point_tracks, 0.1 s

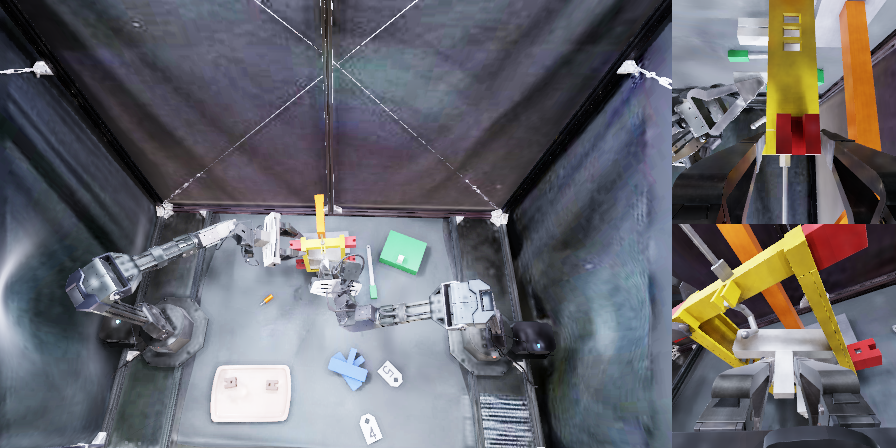R -28 123 1184, -26 -61 75, 89 14 43, 18. L -98 61 1135, 77 25 59, -6 -89 45, 42. Camera 1236, 0 -45 -89
0: (337.1, 294.8, 1.094)
1: (320.8, 264.4, 1.176)
2: (332.1, 265.6, 1.192)
10: (265.3, 235.7, 1.063)
11: (301.5, 235.6, 1.148)
12: (302.1, 255.2, 1.121)

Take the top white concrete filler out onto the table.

0: (337.8, 294.7, 1.094)
1: (323.6, 264.4, 1.178)
2: (329.6, 265.2, 1.188)
10: (265.3, 235.6, 1.063)
11: (301.6, 242.0, 1.139)
12: (301.8, 248.5, 1.130)
